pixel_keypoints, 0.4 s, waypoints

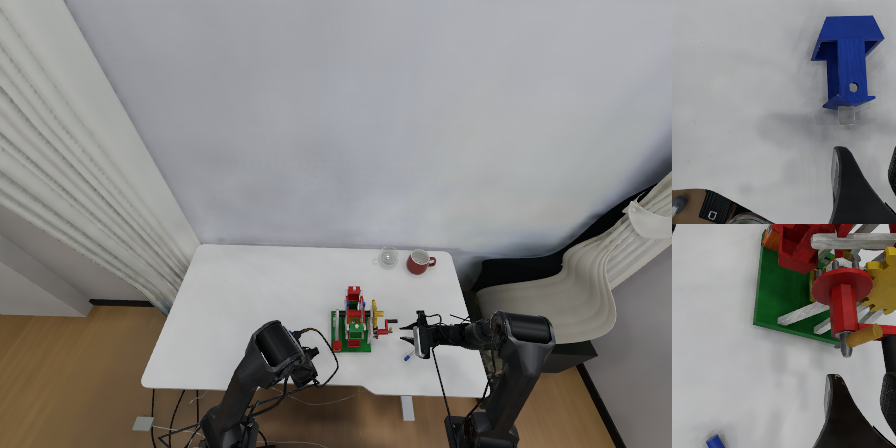R 229 368 959, -70 22 68, -5 -97 26, 24. L -141 450 975, -24 23 94, 90 -32 30, 23. Camera 1103, 2 -66 -75

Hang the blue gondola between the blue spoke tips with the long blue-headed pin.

R601695456581709477576688481 L463707500466690502452701498
